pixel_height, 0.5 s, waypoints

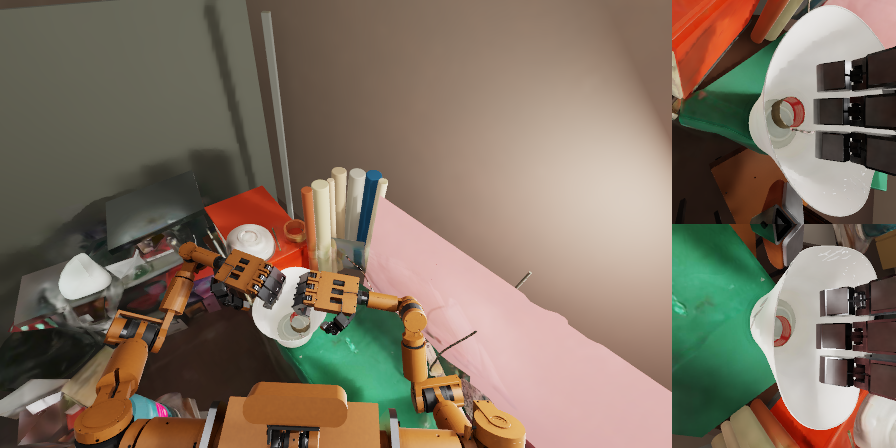R -34 968 426, -1 100 -4, 52 -3 -86, 49, tips -132 -50 134, -149 -107 131, -125 -135 129, -102 -160 116. L -254 986 488, -3 100 1, 92 2 39, 47, tips -134 60 129, -141 113 128, -117 140 127, -92 164 116. Camera 1210, 2 75 66, 100 -3 0

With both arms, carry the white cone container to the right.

R315323183499500500499t500500500i500500500 L260309170500499501499t500500500i499501500m500500500r499501500
